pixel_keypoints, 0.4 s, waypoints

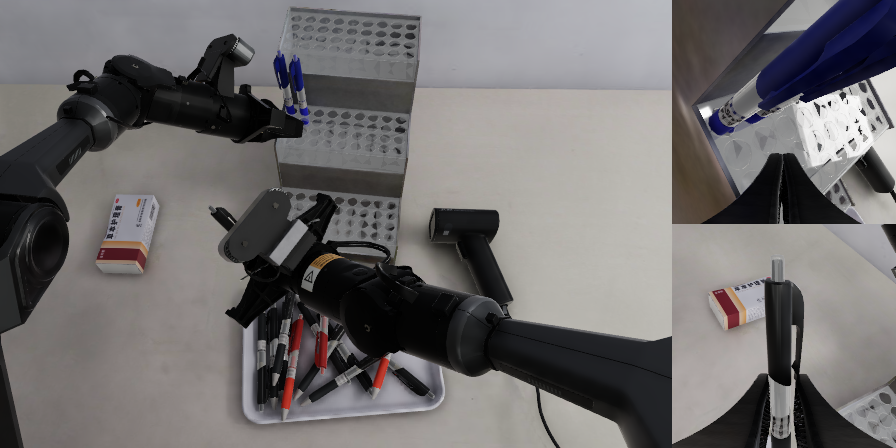R -101 21 620, -66 -20 73, 57 -76 31, 13. L -59 -131 732, 80 7 60, 58 15 -80, 0. Camera 718, -2 -52 -85

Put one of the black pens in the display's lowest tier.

R487555545426481534439468525 L375337508461363507451363511
